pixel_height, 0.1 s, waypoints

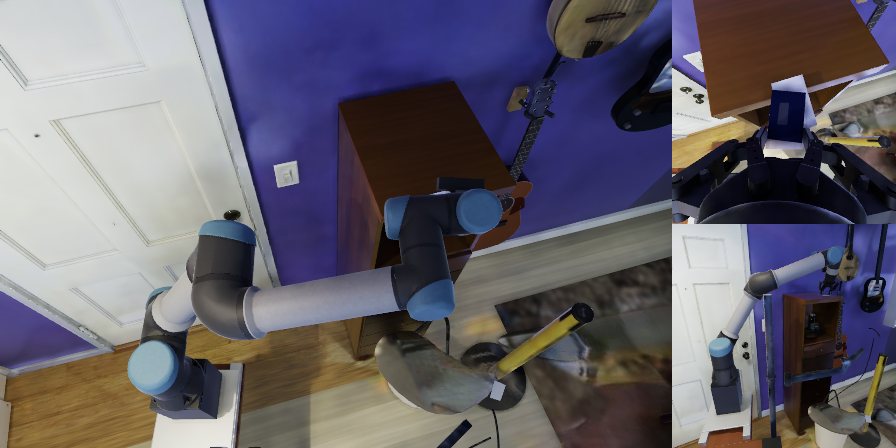R 254 877 533, 3 89 46, 100 0 -7, 49. Camera 1325, 0 86 51, 100 0 0

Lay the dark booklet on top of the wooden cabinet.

R411184454500514499460
